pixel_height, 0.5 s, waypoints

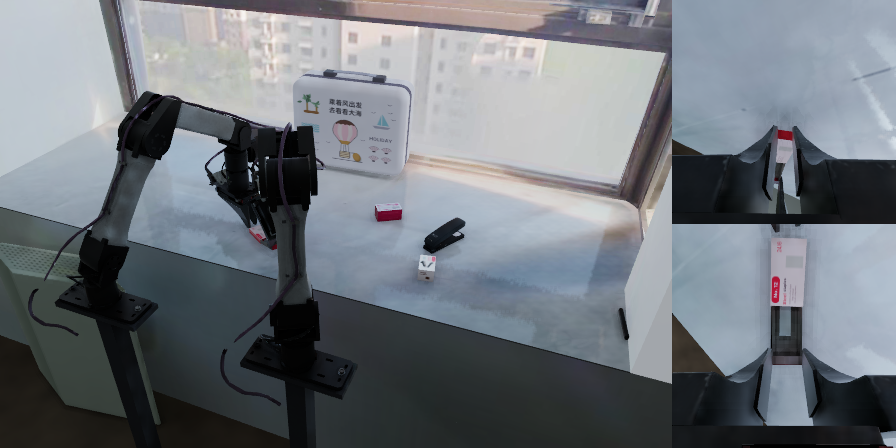R -145 755 1086, -35 80 50, 82 1 57, 32. L -225 774 1200, -2 100 -1, 70 2 72, 16. Camera 794, 0 55 84, 100 0 0

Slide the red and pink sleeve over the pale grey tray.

R275240039501499501497 L250221020501509499499
